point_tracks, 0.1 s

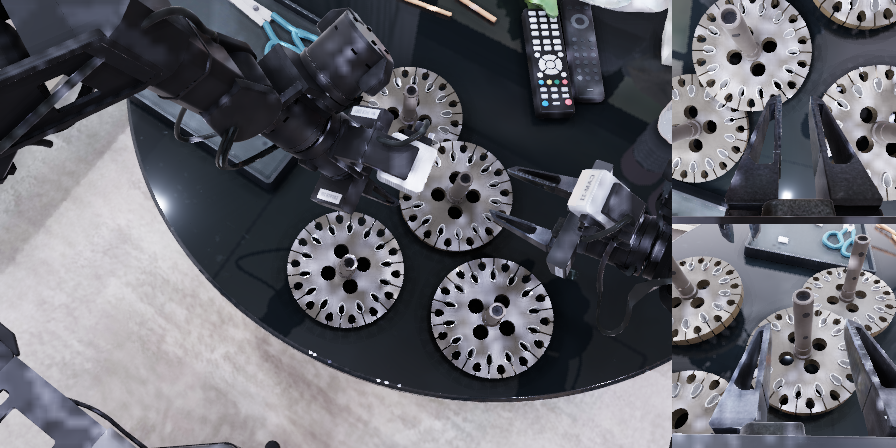R 184 -31 706, -83 -37 41, 46 -88 13, 45. L 59 -38 702, 60 34 72, -40 91 -10, 17. Camera 777, 0 -35 -93
0: (626.8, 237.7, 0.657)
1: (498.1, 221.1, 0.702)
2: (524.3, 167.1, 0.710)
10: (321.4, 136.6, 0.616)
11: (385.7, 203.2, 0.700)
12: (399.8, 171.0, 0.704)

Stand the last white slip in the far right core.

0: (642.7, 238.0, 0.641)
1: (510.3, 220.0, 0.688)
2: (537.6, 164.7, 0.695)
10: (312.7, 129.4, 0.605)
11: (378.3, 198.7, 0.690)
12: (393.0, 164.9, 0.694)
